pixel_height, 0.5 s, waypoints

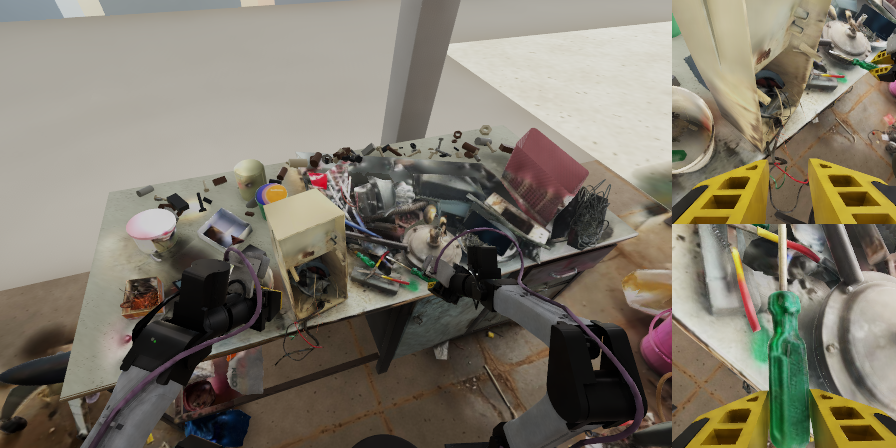R 295 770 483, -38 73 57, 49 -36 79, 23. L -123 580 328, 46 59 66, 88 -26 -39, 24. Camera 856, 2 74 67, 100 -2 0

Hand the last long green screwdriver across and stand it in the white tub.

R419292170510469541486 L308277305485473473501
